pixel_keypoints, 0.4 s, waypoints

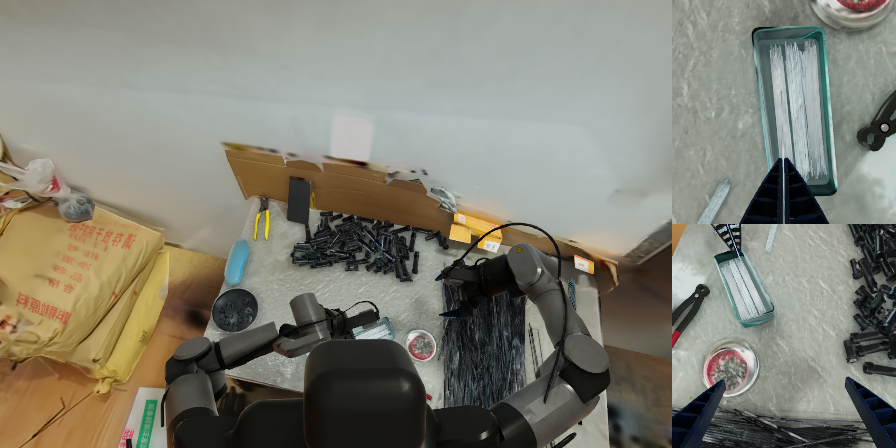R 292 199 1203, -60 39 70, 0 -87 49, 98. L 45 322 1252, 40 31 86, 34 82 -46, 1. Camera 1313, 2 -49 -87

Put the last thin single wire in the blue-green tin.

R641588500608636502602580498 L509663500526670503524665499
